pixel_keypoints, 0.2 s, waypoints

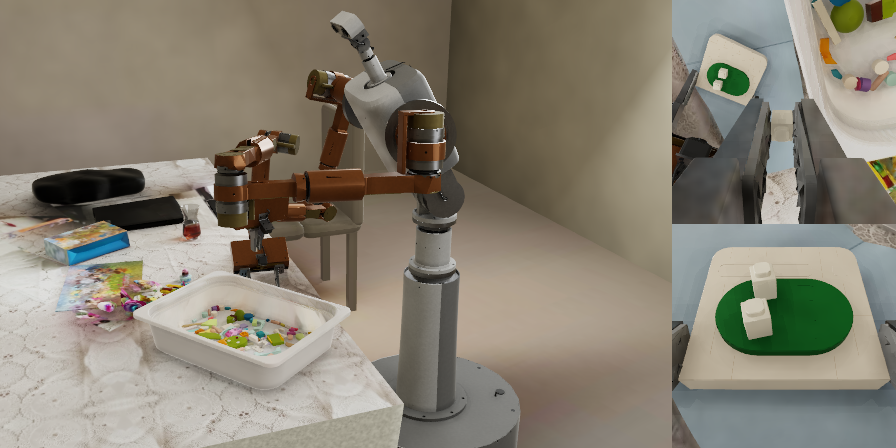R -195 176 1998, 20 81 -55, -97 8 -23, 63. L -204 54 1853, -10 91 41, -76 20 -62, 7. Base. Camera 871, 0 -94 -34

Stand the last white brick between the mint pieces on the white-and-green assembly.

R424541500443593500416598501 L427490519420554520427552516 B500500500
